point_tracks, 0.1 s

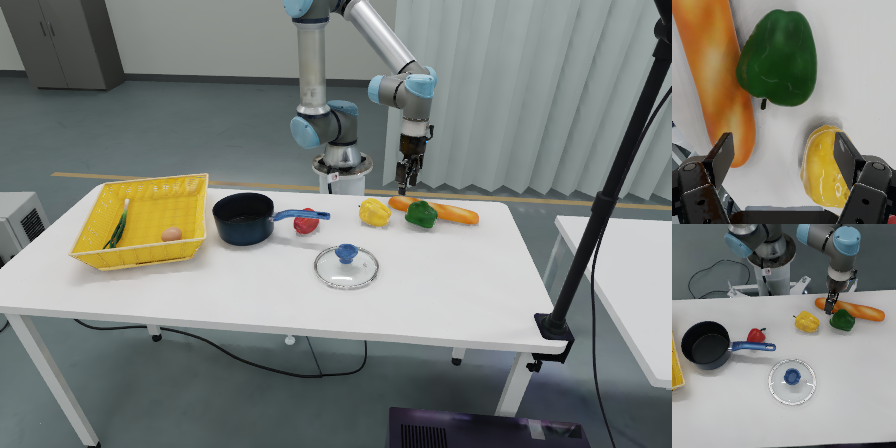R 212 -105 1259, -3 87 48, -52 40 -76, 78. Camera 720, 0 -83 -56
0: (412.2, 149.7, 1.201)
1: (413.8, 183.1, 1.297)
2: (400.8, 194.4, 1.222)

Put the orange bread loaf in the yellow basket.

0: (449.3, 151.1, 1.218)
1: (446.6, 183.7, 1.316)
2: (438.6, 195.8, 1.233)
